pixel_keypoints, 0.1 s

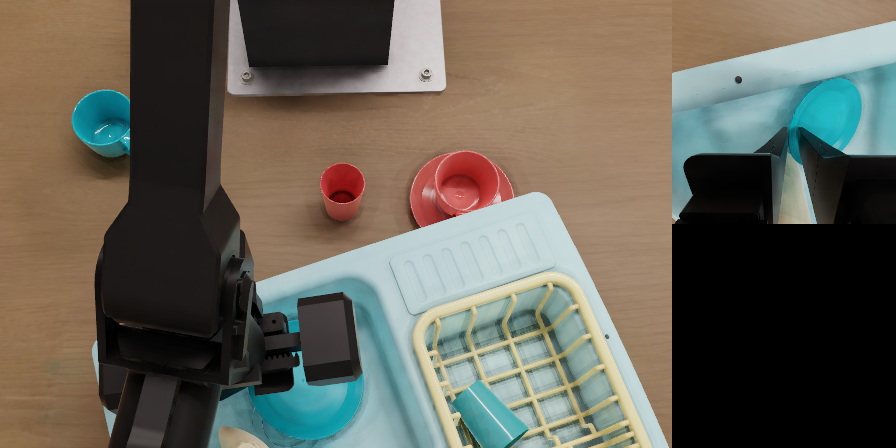R -68 122 707, 12 38 92, 99 -15 -7, 7. Camera 787, 0 -36 -93

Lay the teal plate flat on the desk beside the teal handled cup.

R368641426396712437423707438
